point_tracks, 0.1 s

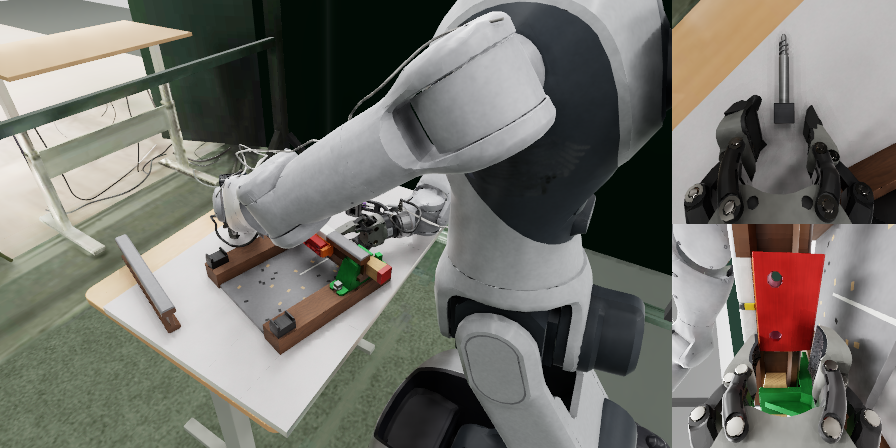R 5 41 976, -90 27 -33, 1 78 63, 53. L -235 9 1125, -16 21 96, 97 -13 19, 40. Camera 698, 0 -80 -60
0: (384.1, 227.6, 1.016)
1: (338.3, 229.8, 0.953)
2: (338.4, 253.9, 1.000)
10: (244.4, 216.8, 1.009)
11: (257.9, 225.7, 1.131)
12: (234.7, 228.8, 1.119)

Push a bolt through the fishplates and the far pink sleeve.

0: (383.4, 227.6, 1.015)
1: (337.5, 236.7, 0.965)
2: (337.5, 247.4, 0.985)
10: (244.2, 217.3, 1.010)
11: (257.0, 226.6, 1.131)
12: (235.5, 229.3, 1.120)
